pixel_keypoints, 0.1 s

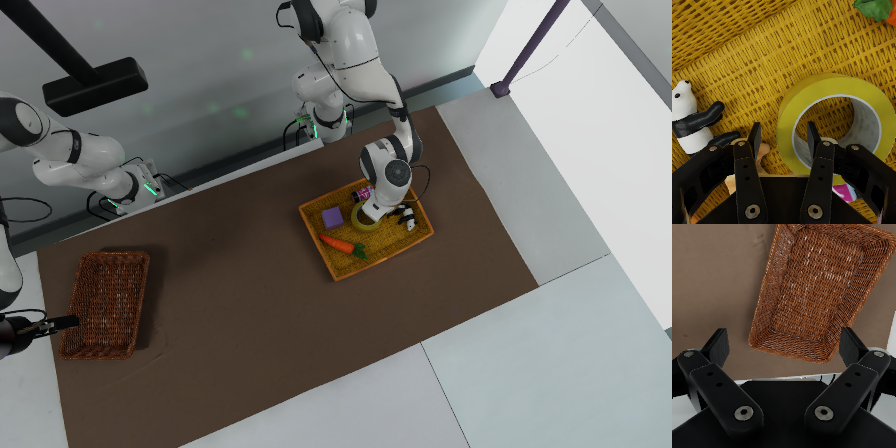R -663 245 816, -4 15 99, -96 26 -8, 88. L 157 -31 1206, -1 29 96, -100 -1 -1, 50. Camera 1204, 0 -29 -96

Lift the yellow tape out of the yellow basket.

L549471501540488502548488501
